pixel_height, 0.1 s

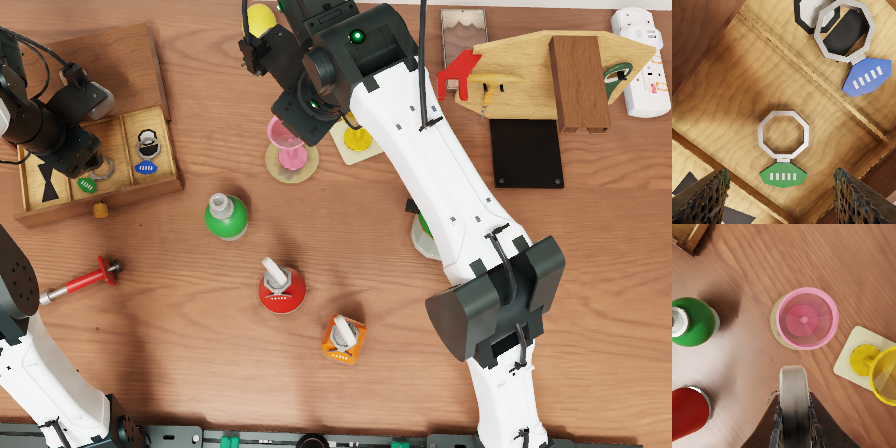R -43 650 369, -31 92 23, 61 1 79, 11. L -378 789 381, 11 98 17, 83 1 -56, 54. Camera 869, 0 95 32, 100 0 0

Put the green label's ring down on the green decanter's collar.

R301115219500500500489 L087156065500502500501
